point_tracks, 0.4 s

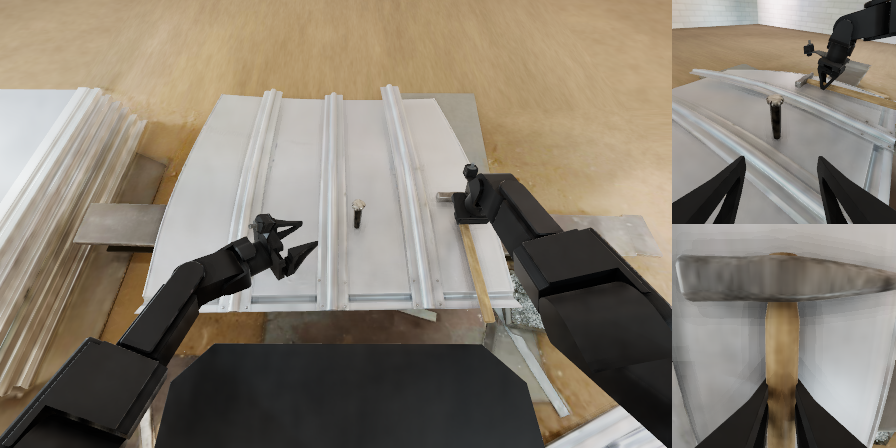R 324 -9 763, 2 38 92, 100 -1 -2, 18. L -64 23 619, 80 -38 47, 58 68 -45, 57. Base. Camera 808, 1 -50 -86
0: (483.2, 198.8, 0.652)
1: (455.4, 220.4, 0.764)
2: (470.3, 220.2, 0.763)
10: (251.0, 260.2, 0.563)
11: (315.3, 248.4, 0.601)
12: (295.4, 222.6, 0.636)
base: (0.000, 0.000, 0.000)

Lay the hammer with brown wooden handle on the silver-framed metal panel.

0: (482.7, 199.2, 0.655)
1: (458.5, 220.6, 0.766)
2: (466.4, 220.5, 0.766)
10: (251.0, 260.2, 0.563)
11: (315.4, 248.6, 0.601)
12: (295.3, 222.5, 0.636)
base: (0.000, 0.000, 0.001)
